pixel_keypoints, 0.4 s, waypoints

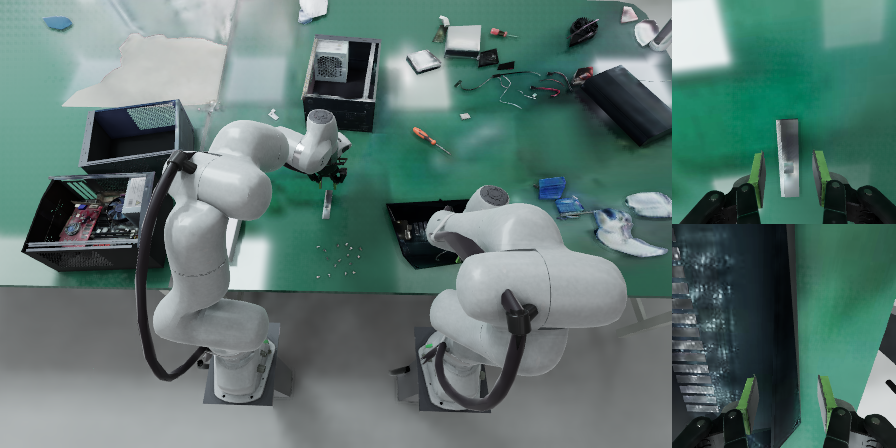R 389 88 1225, 3 46 89, 13 88 -46, 56. L -29 -140 1365, 4 46 89, 99 7 -8, 46. Camera 1211, -1 -46 -89

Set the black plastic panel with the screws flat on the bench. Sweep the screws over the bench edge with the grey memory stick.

R629518517615524517622560514 L492413515503444514482441514
